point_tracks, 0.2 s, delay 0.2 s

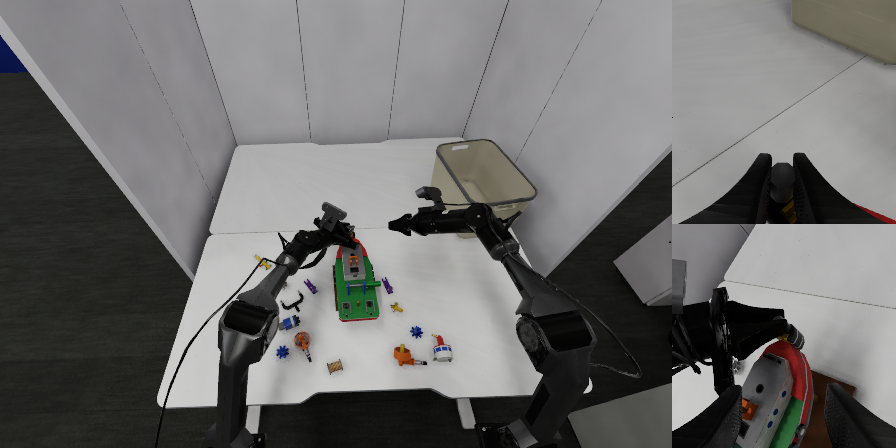R 172 2 830, -70 5 72, 71 -3 70, 49. L 41 12 952, 59 -20 78, 76 47 -45, 13. Camera 929, -3 -65 -76
0: (439.3, 222.0, 0.744)
1: (391.1, 225.0, 0.806)
2: (405.2, 224.1, 0.854)
10: (325.7, 236.5, 0.858)
11: (353.1, 230.4, 0.945)
12: (344.9, 225.3, 0.960)

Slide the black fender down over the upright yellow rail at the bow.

0: (439.3, 222.1, 0.744)
1: (391.0, 225.0, 0.806)
2: (405.3, 224.1, 0.854)
10: (325.7, 237.1, 0.862)
11: (351.2, 230.1, 0.952)
12: (346.3, 227.0, 0.961)
